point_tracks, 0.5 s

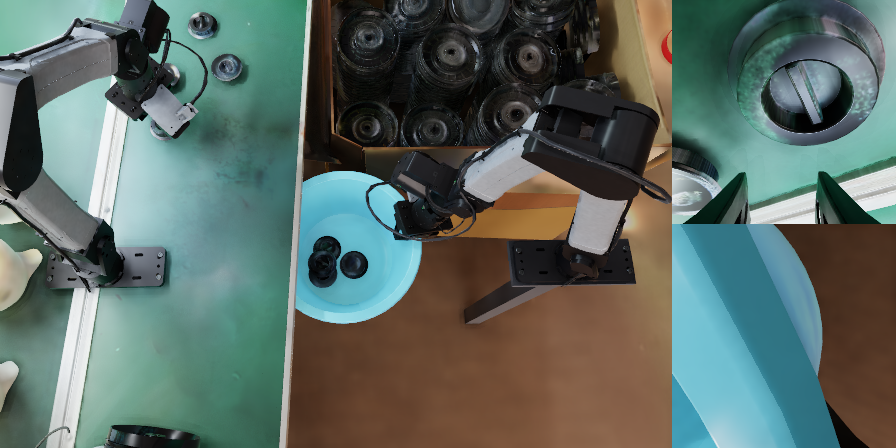R 127 17 1048, -37 38 85, 89 -12 45, 17. L -347 -224 1002, -19 10 98, -61 77 -19, 35. Camera 924, 0 -29 -96
0: (434.8, 207.5, 0.946)
1: (393.9, 234.2, 1.040)
2: (409.9, 231.7, 1.056)
10: (136.3, 79.0, 0.885)
11: (137.1, 113.1, 0.997)
12: (157.1, 91.5, 1.007)

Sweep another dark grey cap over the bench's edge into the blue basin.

0: (434.8, 207.5, 0.946)
1: (397.5, 233.5, 1.043)
2: (406.2, 232.2, 1.052)
10: (169.1, 108.7, 0.884)
11: (164.8, 141.3, 0.994)
12: (184.6, 120.0, 1.007)
